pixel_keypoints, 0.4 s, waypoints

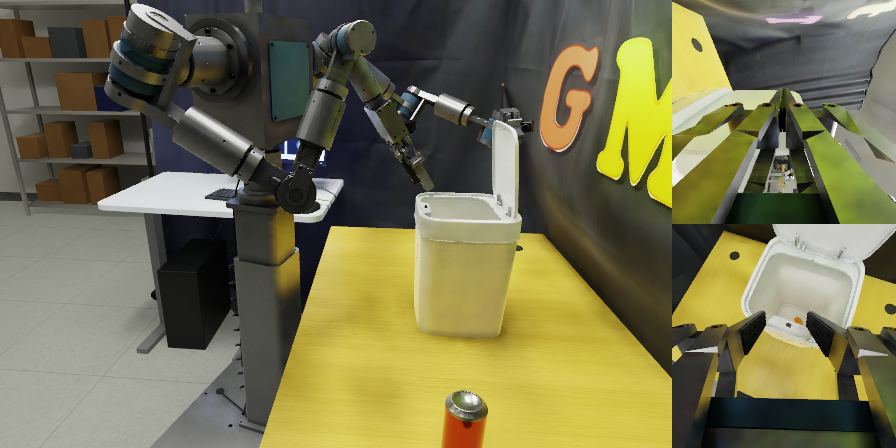R 200 -97 1062, 53 73 43, 25 34 -91, 55. L 421 -201 1059, -22 35 -91, -12 -94 -33, 0. Base. Camera 620, 0 -94 -34

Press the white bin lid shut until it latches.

R535350504557408504569420497 L675358500681362499681379501 B500500500
